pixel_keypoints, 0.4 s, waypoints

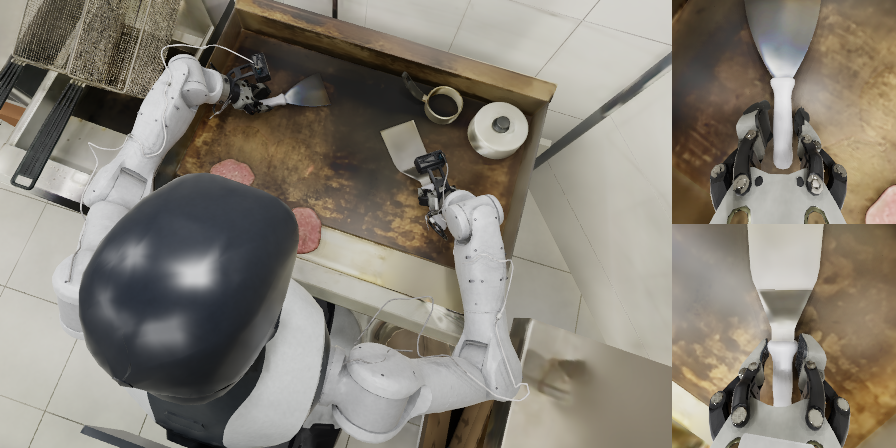R 248 -95 1048, -19 -34 92, 94 -33 8, 38. L -200 -351 1116, 64 -4 77, 31 92 -22, 31. Camera 1029, 0 -23 -97

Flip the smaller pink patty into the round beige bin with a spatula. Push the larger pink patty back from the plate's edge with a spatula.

R612460477588447483595444480 L397299479432321488430312482
